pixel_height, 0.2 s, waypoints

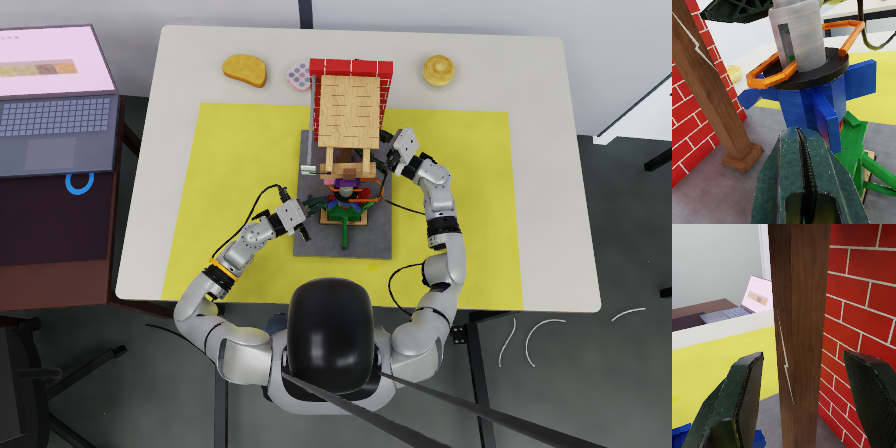R 66 837 443, -85 0 53, 53 1 85, 44. L -15 900 332, 86 9 51, 48 24 -84, 0. Camera 1024, 1 96 30, 100 -1 0

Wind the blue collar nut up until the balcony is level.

R362138194502499500501 L325200125
